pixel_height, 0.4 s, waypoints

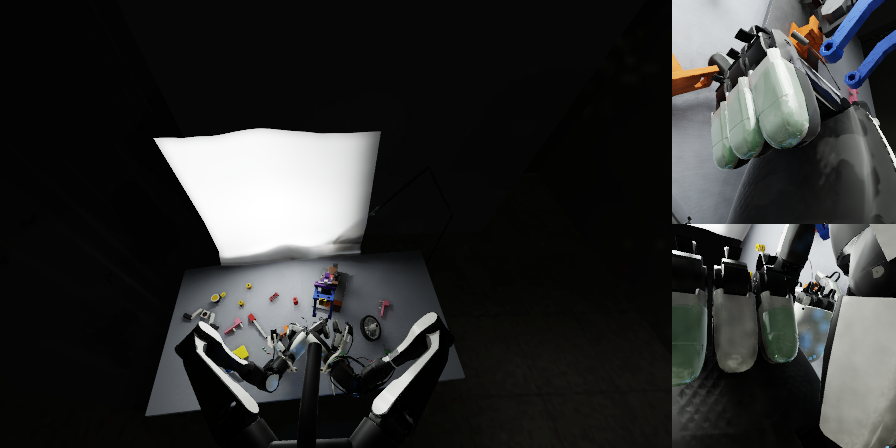R -11 1015 348, 15 75 65, 95 6 -30, 18, tips 44 92 63, 48 52 71, 19 76 -1, 32 72 -13, 47 73 -29. L -191 1169 364, -38 69 62, 85 -1 53, 62, tips 12 -114 68, 17 -29 77, 9 -76 -4, 27 -74 -14, 44 -77 -30. Camera 1200, 1 78 63, 100 -1 0

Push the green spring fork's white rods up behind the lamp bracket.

R330322185501500500505t500499500i500500500 L288331020500500500457t500500500
